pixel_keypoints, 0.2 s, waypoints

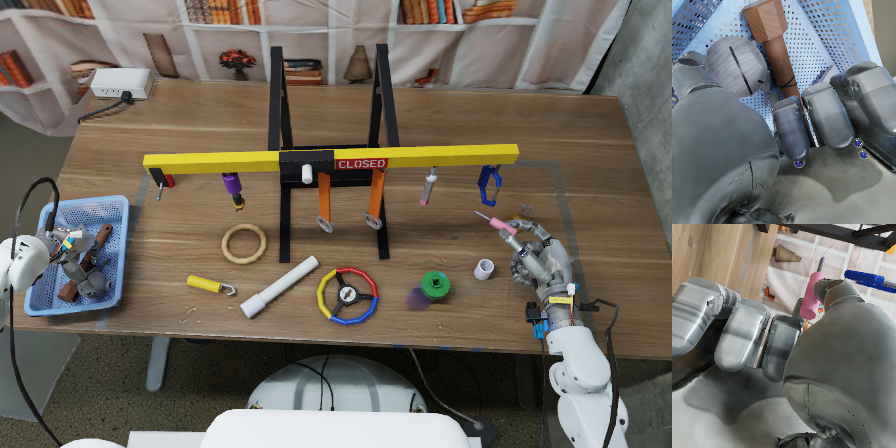R 325 8 944, -79 -53 30, -53 35 -77, 11, tips -50 -151 232, -51 -170 232, -27 -142 137, -6 -144 132, 16 -145 128. L -526 114 1043, -18 72 67, -29 -69 67, 77, tips -59 126 228, -59 216 228, -21 153 128, -1 156 123, 20 157 118. Camera 1015, 0 -50 -87

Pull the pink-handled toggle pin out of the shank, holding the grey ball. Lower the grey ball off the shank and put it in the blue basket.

R726558500670504496667510505t500501500i500500500 L243520498254553500251608496t500500500i500500500m500500500l500500500
